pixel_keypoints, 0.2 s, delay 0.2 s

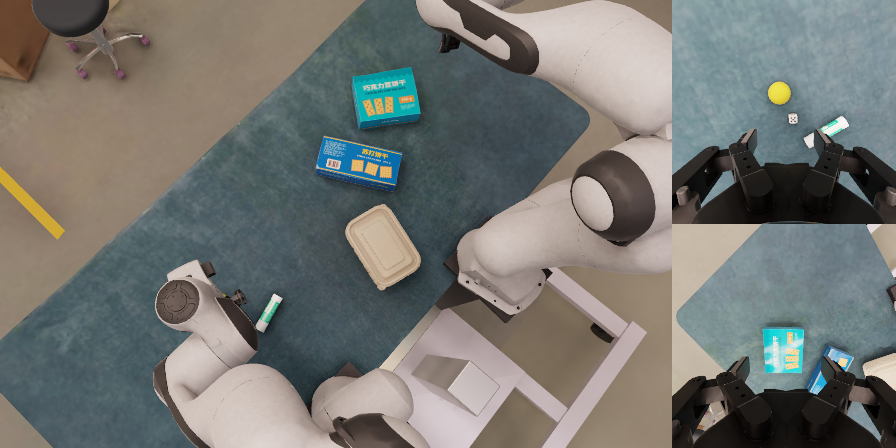R 214 -401 1035, 0 23 97, 17 96 -22, 85. L -252 193 1089, -3 23 97, 89 -45 13, 68. Camera 1233, 0 -23 -97

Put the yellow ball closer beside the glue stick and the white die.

R616153500598178500608244500 L359603527390601522355621526
